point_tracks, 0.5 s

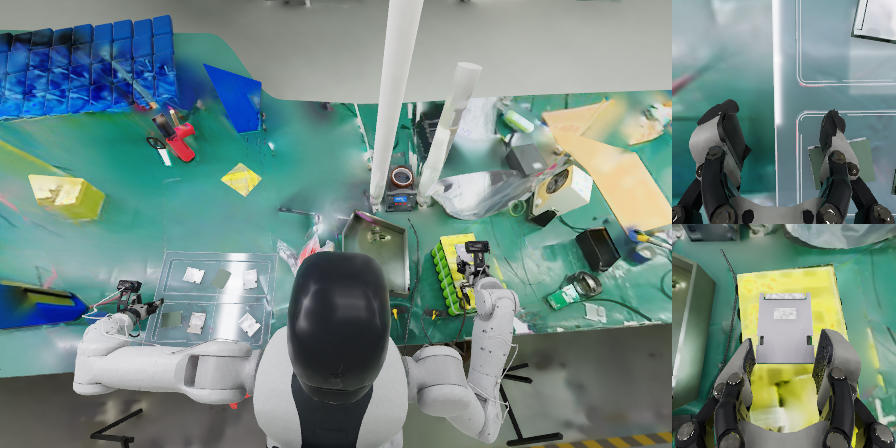R 463 121 1190, -1 -45 89, 100 -4 0, 57. L -702 291 1275, 3 -24 97, 100 3 -3, 70. Camera 1330, -1 -41 -91
0: (479.8, 278.2, 1.083)
1: (455.5, 258.5, 1.190)
2: (477.2, 257.7, 1.190)
10: (131.7, 316.4, 1.158)
11: (163.1, 300.9, 1.273)
12: (139.7, 300.1, 1.276)

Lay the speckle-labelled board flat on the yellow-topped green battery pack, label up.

0: (480.1, 278.2, 1.083)
1: (461.6, 258.3, 1.190)
2: (471.8, 257.9, 1.190)
10: (131.7, 317.0, 1.159)
11: (162.9, 301.6, 1.274)
12: (139.9, 300.8, 1.276)
